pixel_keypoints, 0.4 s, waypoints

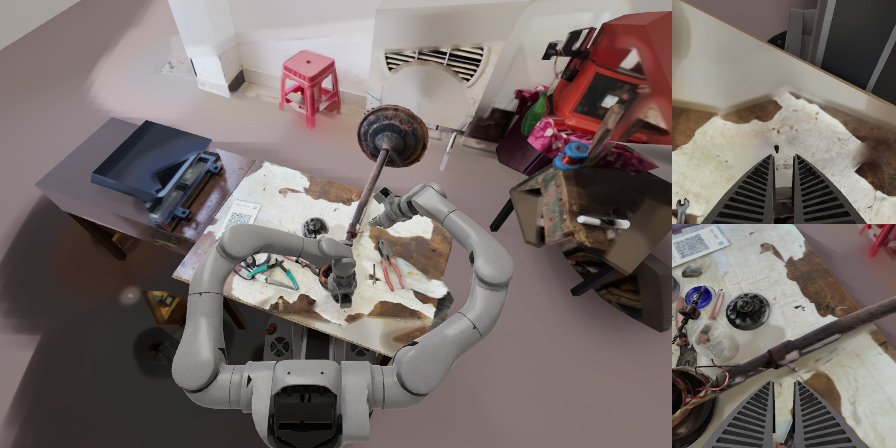R 143 -7 1366, -35 20 91, 71 -58 40, 21. L 23 292 1342, 0 57 82, -99 10 -7, 20. Camera 1335, 2 -55 -84

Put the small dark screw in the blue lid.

R551487500532503498541492502 L510598508503617507515615508
